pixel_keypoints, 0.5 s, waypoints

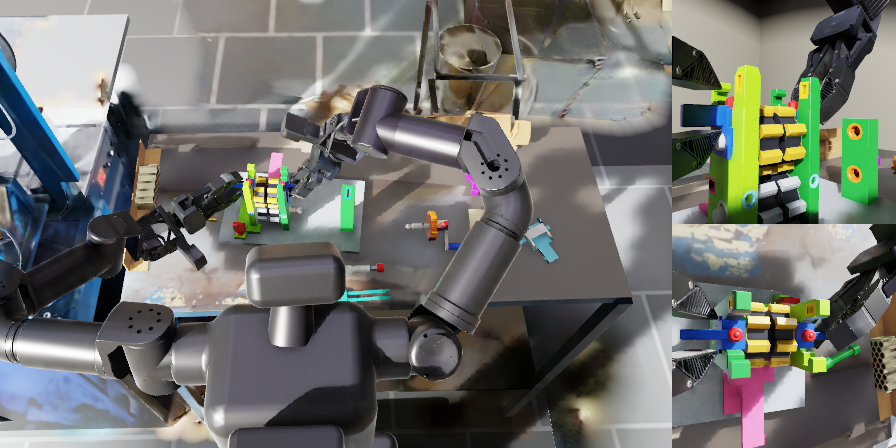R -91 -86 1360, -51 41 76, 9 -85 52, 28. L -230 -96 1368, 77 -55 32, 1 51 86, 37. Camera 1276, 0 -52 -85

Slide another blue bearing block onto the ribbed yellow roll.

R491401490465454489467426492 L351488498397458501393436496
